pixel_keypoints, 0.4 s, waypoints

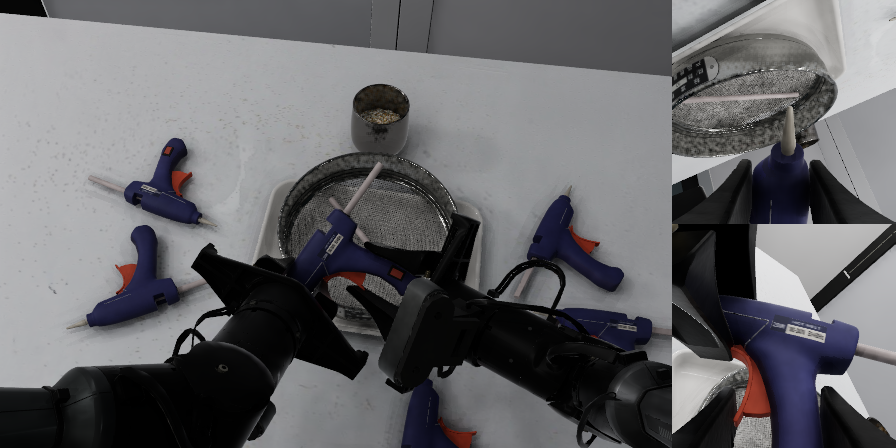R 31 43 667, -74 -38 56, 34 -92 -18, 38. L -34 54 669, 19 -28 94, -82 -58 -1, 29. Camera 718, 0 -57 -82

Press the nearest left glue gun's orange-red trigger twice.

R646656500527597498545533501 L427670500455579500473597500
